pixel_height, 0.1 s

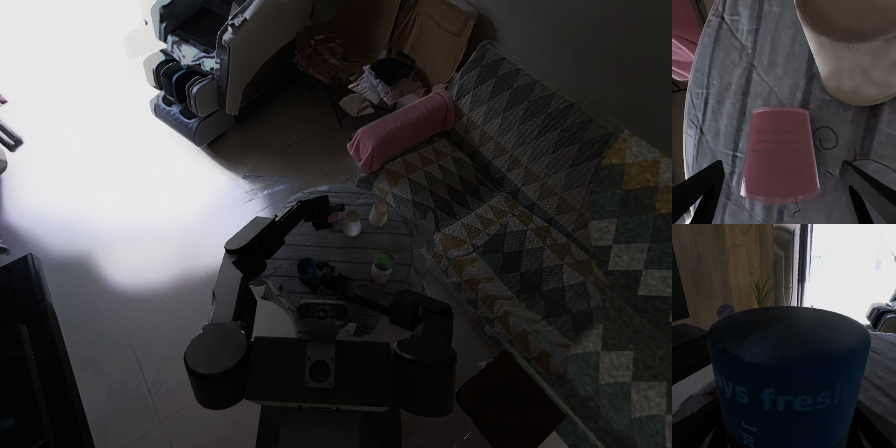R -110 1179 503, -90 -1 43, 43 -1 90, 65. L -34 1172 745, 38 81 44, 14 42 -90, 78. Camera 1234, 0 86 51, 100 0 0

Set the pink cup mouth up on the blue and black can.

R307272055500500500498 L327214044499498502499
